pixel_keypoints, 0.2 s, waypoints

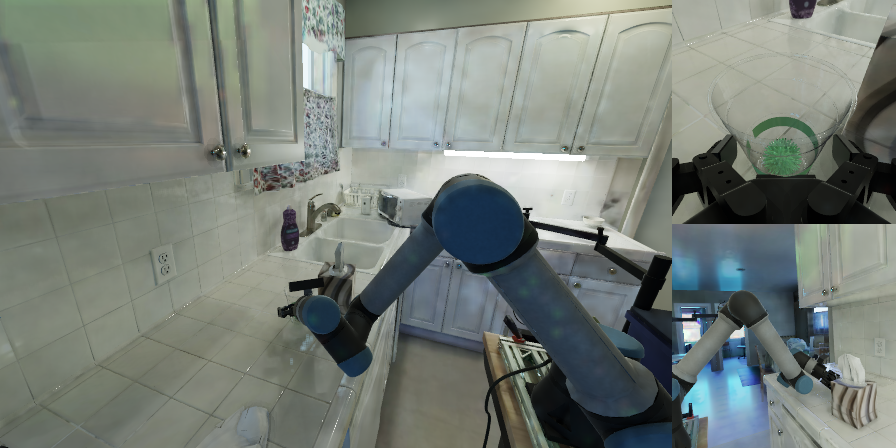R -110 257 838, -28 23 93, 95 -8 31, 85. Camera 551, 2 -95 -30

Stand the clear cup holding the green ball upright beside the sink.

R472627503449627504479619501
